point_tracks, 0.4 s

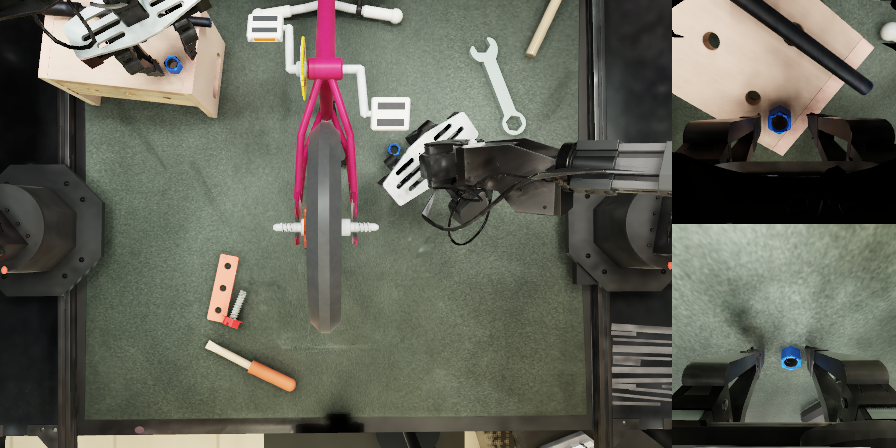R 104 -118 693, -22 -23 95, -74 68 0, 36. L -212 -212 561, 0 3 100, 88 -48 2, 36. Camera 704, 1 -1 -100
0: (433.1, 156.6, 0.579)
1: (413.9, 138.5, 0.693)
2: (388.1, 162.3, 0.693)
10: (129.3, 13.3, 0.441)
11: (192.2, 50.4, 0.562)
12: (154.0, 71.0, 0.561)

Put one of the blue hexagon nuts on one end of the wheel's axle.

0: (429.7, 157.2, 0.578)
1: (408.1, 139.5, 0.691)
2: (385.6, 160.5, 0.691)
10: (129.6, 16.7, 0.445)
11: (189.0, 55.0, 0.565)
12: (155.5, 72.9, 0.564)
